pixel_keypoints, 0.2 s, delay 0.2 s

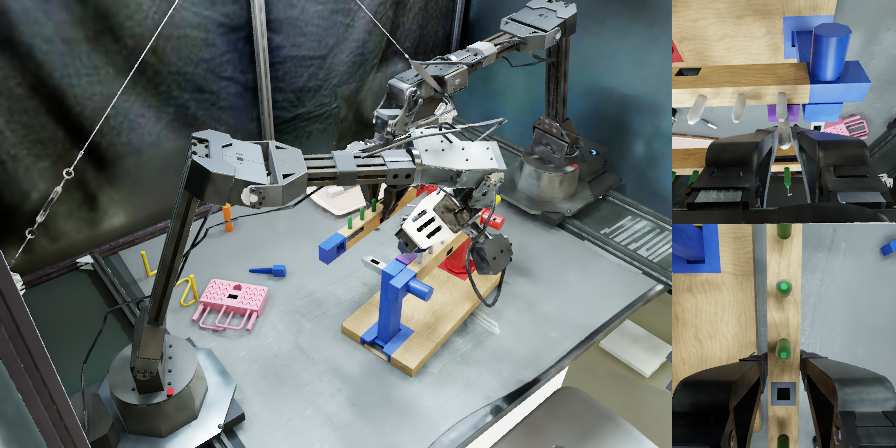R 77 -20 1018, -16 88 45, -75 -40 53, 20. L 111 33 890, -35 52 78, -67 44 -60, 9. Camera 755, 0 -80 -60

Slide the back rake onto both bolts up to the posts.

R564393493554491497545484487 L609468500567535503574527497
